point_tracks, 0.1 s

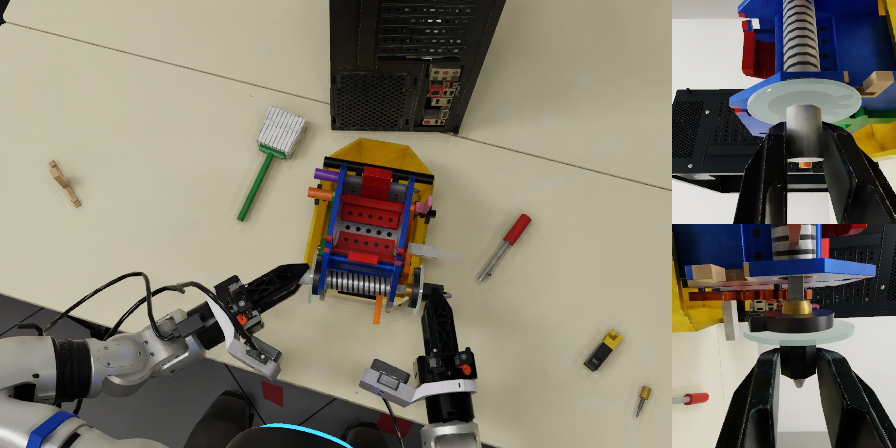R 109 85 789, -9 -93 35, 4 -35 -93, 20. L -40 55 799, 86 -48 16, 1 32 95, 18. Camera 942, 0 -32 -95
0: (450.1, 411.3, 0.747)
1: (431.1, 305.0, 0.807)
2: (437.2, 296.0, 0.770)
10: (205.2, 326.8, 0.780)
11: (301.1, 277.3, 0.817)
12: (299.3, 268.6, 0.781)

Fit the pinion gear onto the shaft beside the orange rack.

0: (442.6, 412.6, 0.747)
1: (418.2, 305.1, 0.798)
2: (421.0, 300.5, 0.779)
10: (205.3, 326.6, 0.780)
11: (300.8, 275.1, 0.809)
12: (299.9, 270.5, 0.790)
